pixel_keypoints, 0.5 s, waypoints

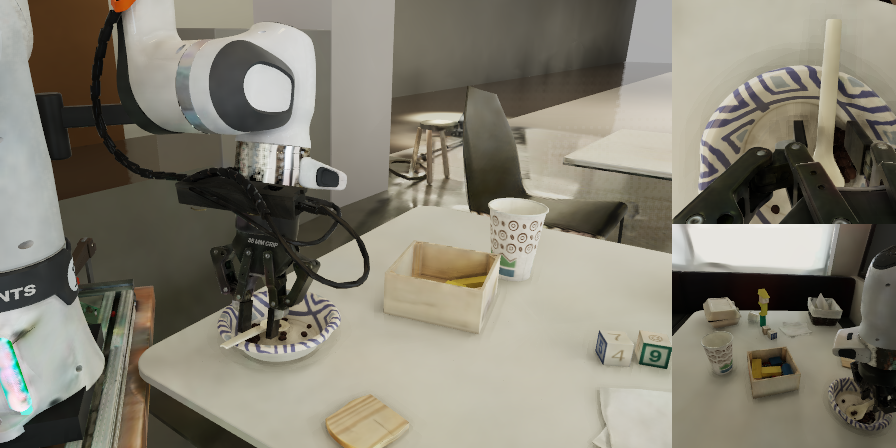R -94 123 660, -9 99 11, -93 -12 34, 35. Camera 376, 0 -94 -34

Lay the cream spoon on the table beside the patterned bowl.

R431507503446658502403645504
